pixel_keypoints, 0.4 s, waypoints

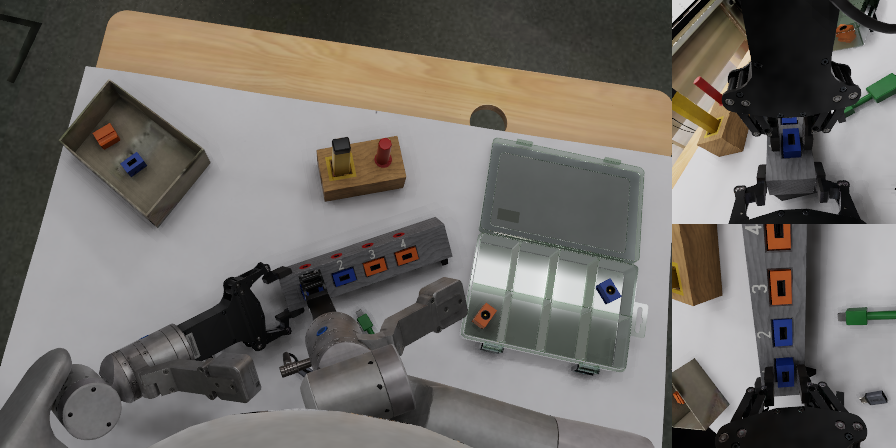R -25 82 889, -16 -24 96, 28 92 28, 22. L -63 84 910, 79 -39 47, 28 92 28, 44. Camera 944, 0 -25 -97

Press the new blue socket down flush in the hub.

R496667489475586491484628490 L361673500451615493446594507
